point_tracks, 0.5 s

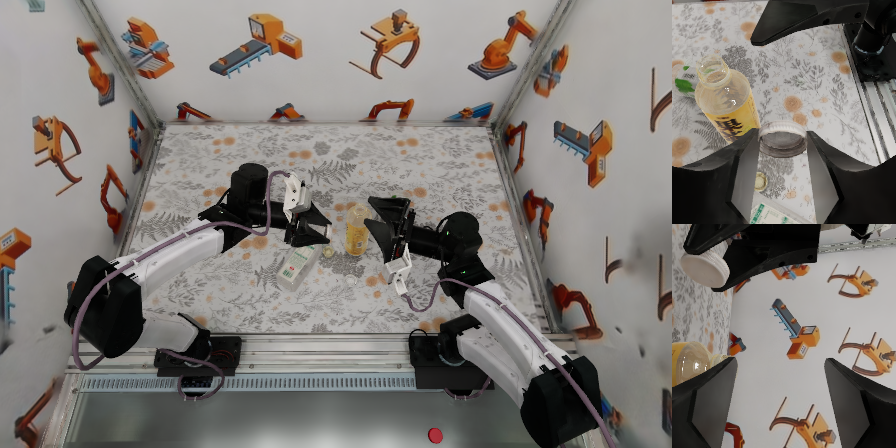R 75 -21 789, -96 -25 14, 3 -58 -82, 72. L -23 15 829, 98 15 16, -6 86 -50, 38. Camera 944, 1 -49 -87
0: (426.5, 228.6, 0.772)
1: (368.6, 226.6, 0.826)
2: (373.4, 201.0, 0.751)
10: (272.3, 222.5, 0.811)
11: (324.9, 242.1, 0.815)
12: (326.7, 219.5, 0.844)

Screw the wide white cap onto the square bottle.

0: (411.4, 229.8, 0.785)
1: (354.0, 231.0, 0.831)
2: (357.4, 210.8, 0.749)
10: (264.7, 217.3, 0.785)
11: (320.9, 227.4, 0.771)
12: (321.2, 205.9, 0.798)
